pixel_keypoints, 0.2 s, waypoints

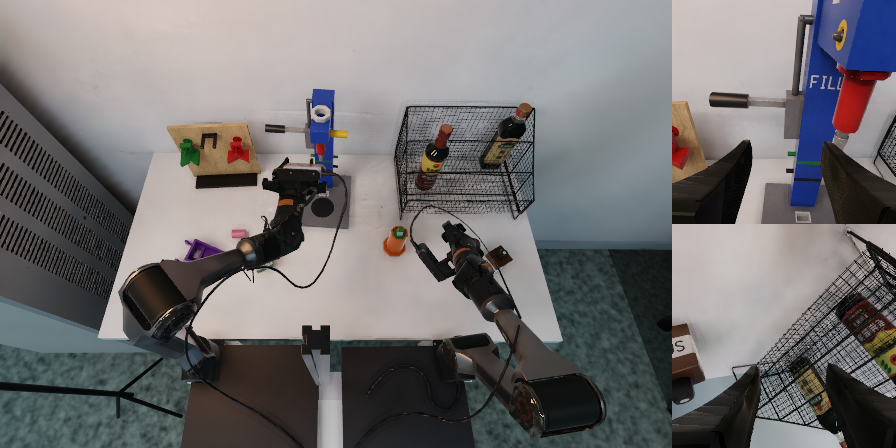R 310 33 903, 21 -33 92, -63 -77 -13, 49. L -87 -142 850, 8 -78 62, 100 7 -4, 49. Camera 965, 2 -46 -89

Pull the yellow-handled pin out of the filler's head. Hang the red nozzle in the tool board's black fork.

R625540490620517493606491483 L468467482491411482458407482
